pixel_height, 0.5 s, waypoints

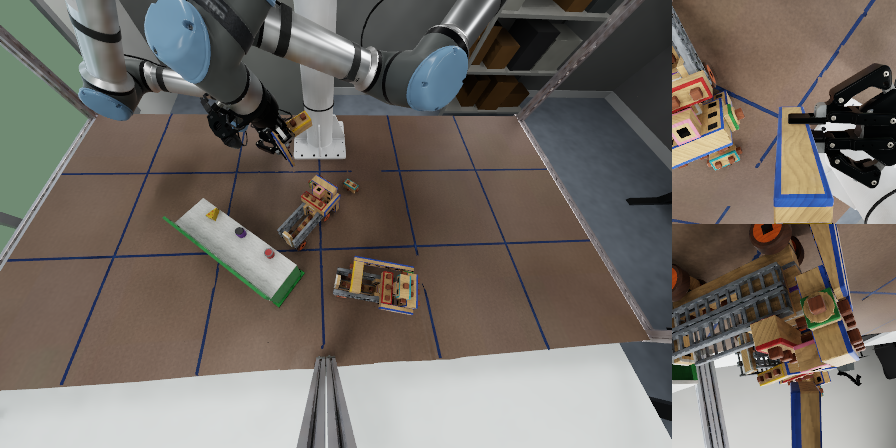R -139 528 494, 59 26 -77, 81 -24 54, 17. L -116 406 463, 25 85 47, -59 -25 77, 32. Camera 809, 4 91 42, 100 -5 0

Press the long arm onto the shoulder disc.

R287154282500500500483 L287131404500500500510
